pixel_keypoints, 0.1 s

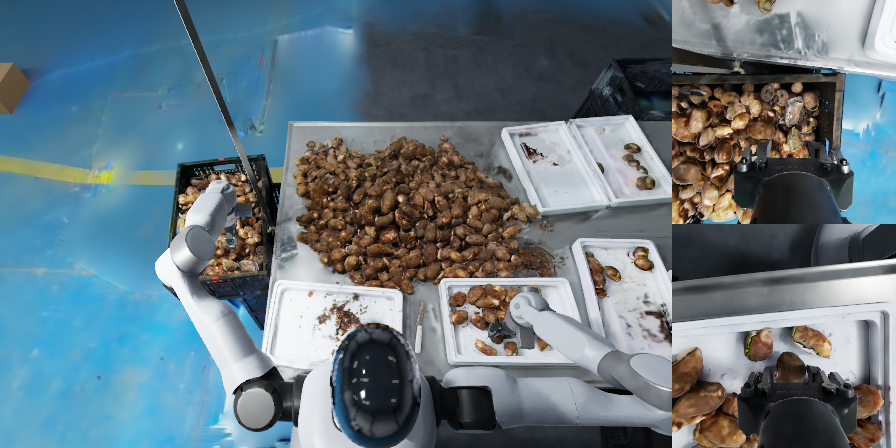R 543 382 1323, 3 50 86, -99 -9 8, 46. L -377 67 1460, -7 49 87, 9 87 -49, 56. Camera 1402, -2 -50 -86

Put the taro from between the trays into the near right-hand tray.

R670656510661670510655670507 L394503500399542498400511502
